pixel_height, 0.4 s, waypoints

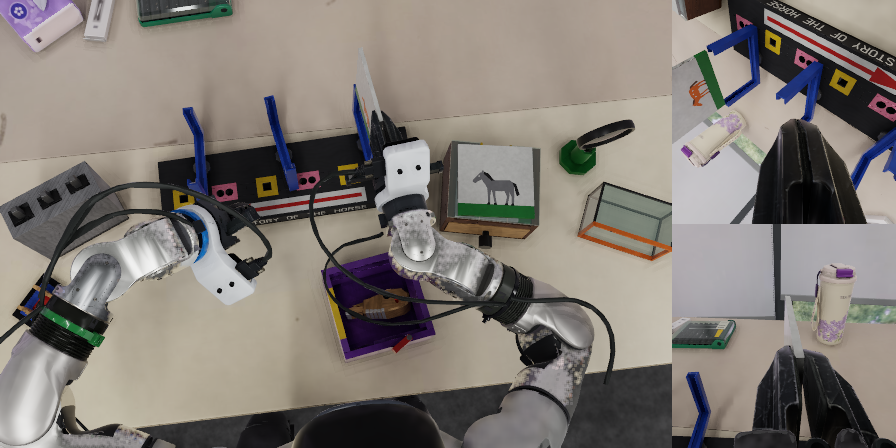R 52 741 346, -23 3 97, 97 2 23, 5. L -106 778 239, 47 75 46, -75 62 -25, 0. Camera 958, 0 96 28, 100 0 0

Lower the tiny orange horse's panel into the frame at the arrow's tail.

R381117216504502499495 L248212181500499500500
